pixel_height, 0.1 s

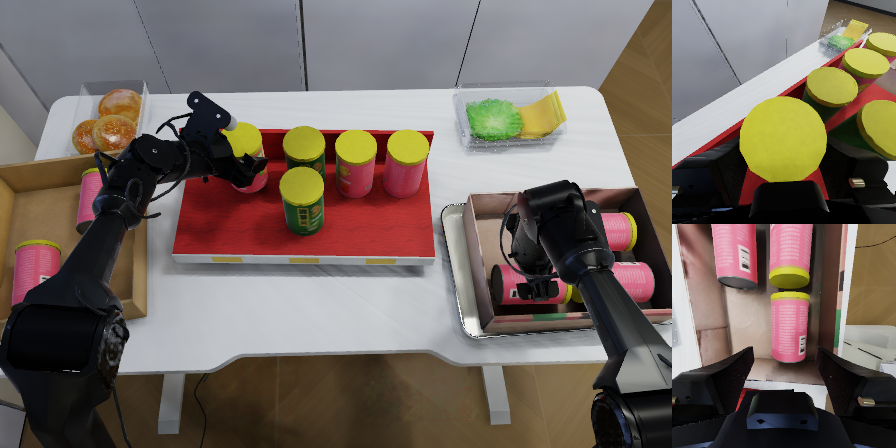R 298 732 329, 20 97 11, 3 10 -99, 82. L -154 692 518, 46 66 59, 78 2 -63, 68. Camera 846, 0 88 48, 100 0 0

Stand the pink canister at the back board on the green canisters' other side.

R527265114500500500499 L245154149500499500495
